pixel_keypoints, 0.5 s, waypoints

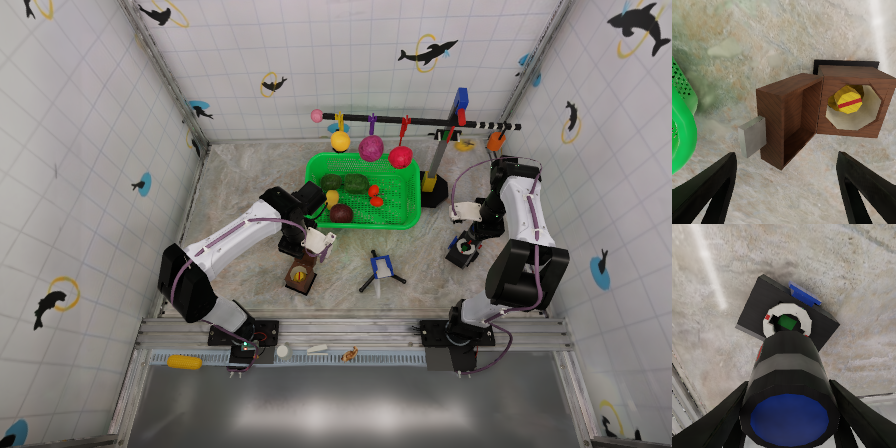R 404 20 893, 5 50 86, 16 -86 49, 46. L -96 60 894, 6 40 91, -38 86 -35, 61. Camera 945, -4 -50 -87

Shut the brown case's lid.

R657476500641515513642506488 L463511526464554524477513523
